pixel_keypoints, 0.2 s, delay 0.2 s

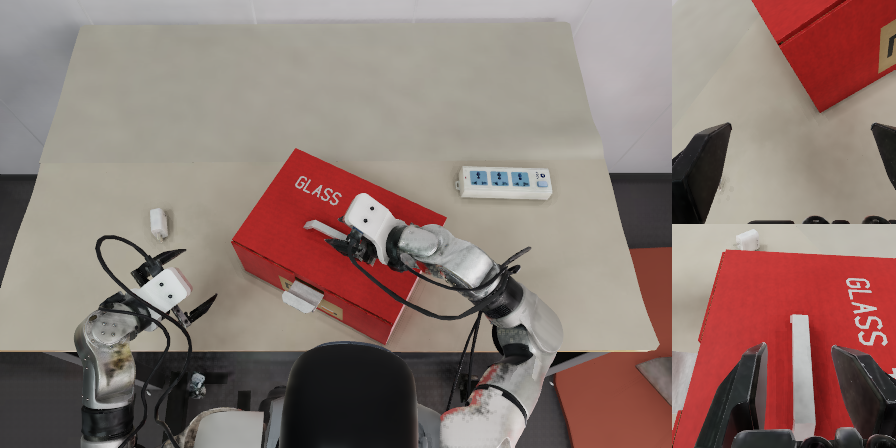R 4 13 760, -75 -15 65, 45 -83 32, 36. L -220 83 778, 50 -38 78, 57 82 4, 82. Camera 876, -1 -43 -90

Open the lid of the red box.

R568533506495535505513486506
